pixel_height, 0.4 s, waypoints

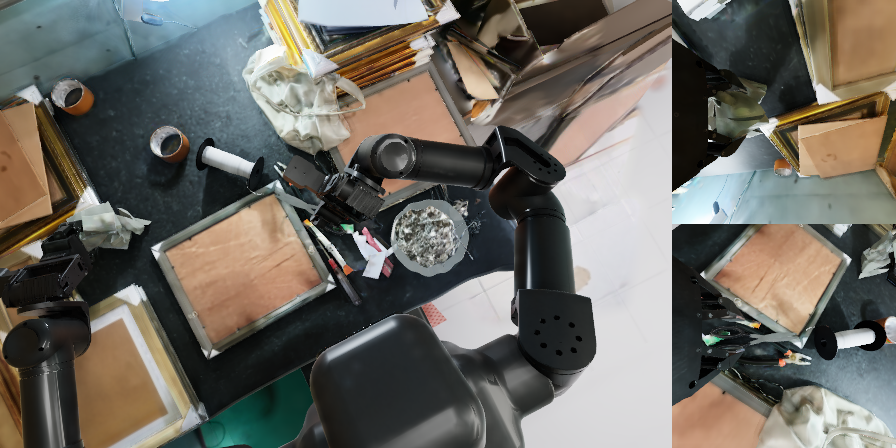R -29 873 160, -31 95 5, 47 11 87, 43. L -561 855 98, -19 81 56, -14 -58 80, 60. Camera 967, 0 99 14, 100 0 0

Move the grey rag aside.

R324208085507501485499 L095240062499499499540
